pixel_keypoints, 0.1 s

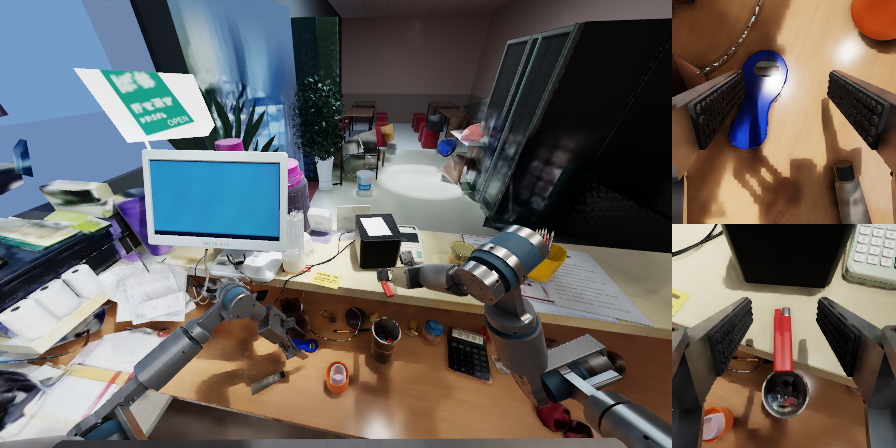R 153 138 651, -10 17 98, 99 -9 11, 52. L -111 420 787, 46 69 57, 18 55 -81, 66. Base. Camera 839, -1 -83 -56

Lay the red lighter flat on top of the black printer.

R570576501539575500566571502 L448661504469700509467668498 B500500500
